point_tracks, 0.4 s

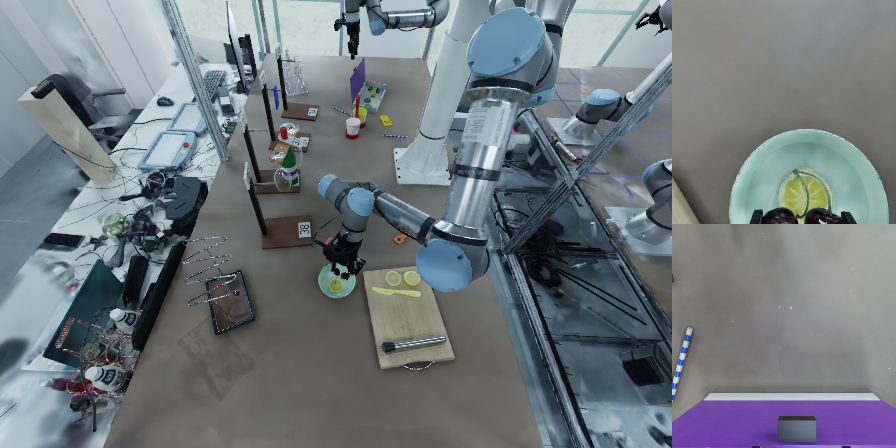R 105 -964 1651, 9 62 78, 32 -76 57, 55. L 16 168 992, -17 77 61, -85 -44 31, 56. Camera 996, 2 -59 -80
0: (353.3, 31.8, 1.557)
1: (352.4, 58.5, 1.630)
2: (356.1, 52.9, 1.672)
10: (347.6, 247.6, 0.918)
11: (331.4, 267.4, 1.004)
12: (350.2, 278.1, 0.980)

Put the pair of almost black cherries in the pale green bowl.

0: (353.2, 31.8, 1.557)
1: (352.4, 58.5, 1.630)
2: (356.1, 52.9, 1.672)
10: (348.3, 244.1, 0.932)
11: (336.6, 266.7, 1.010)
12: (345.4, 271.8, 0.999)
